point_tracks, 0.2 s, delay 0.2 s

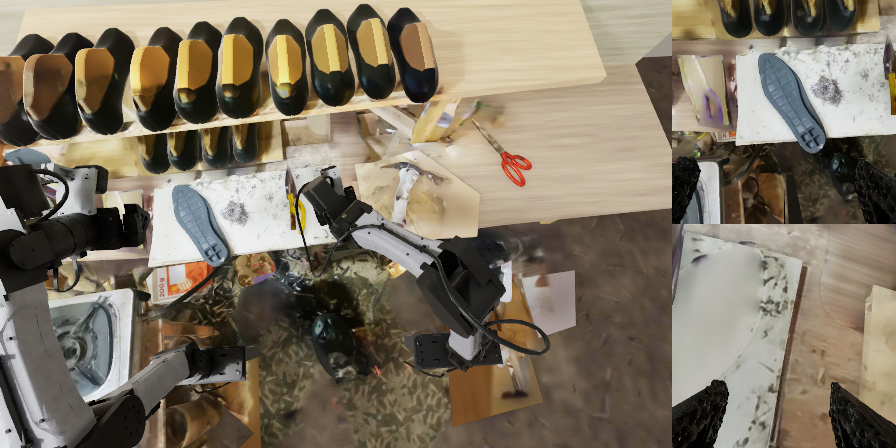R -7 -66 885, -10 -32 94, 95 -31 -1, 62. L -384 -8 592, -3 -21 98, 100 -5 2, 94. Camera 878, 0 -30 -96
0: (338.1, 212.1, 0.772)
1: (318.5, 203.9, 0.885)
2: (348.1, 194.1, 0.885)
10: (67.1, 236.0, 0.475)
11: (151.1, 217.9, 0.593)
12: (85.8, 220.8, 0.591)

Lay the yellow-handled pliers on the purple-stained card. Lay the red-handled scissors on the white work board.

0: (366.5, 204.6, 0.743)
1: (339.1, 196.7, 0.852)
2: (369.4, 185.9, 0.857)
10: (67.0, 236.1, 0.475)
11: (151.0, 217.9, 0.593)
12: (85.7, 220.8, 0.591)
